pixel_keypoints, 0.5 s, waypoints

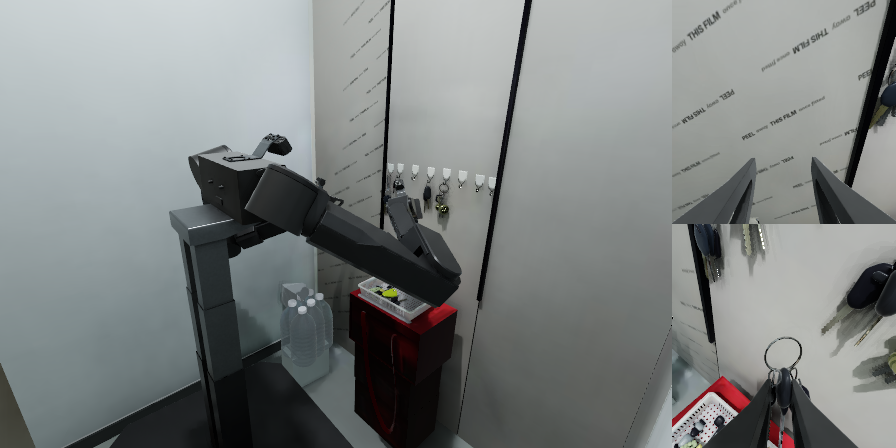R 251 -26 1184, 36 16 92, 92 -20 -32, 15. L 6 -93 1392, 75 -21 62, 66 26 -71, 42. Base. Camera 878, 0 -94 -34

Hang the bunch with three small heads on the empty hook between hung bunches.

R546450515563445496568446495 L478473500508468497496463503 B500500500
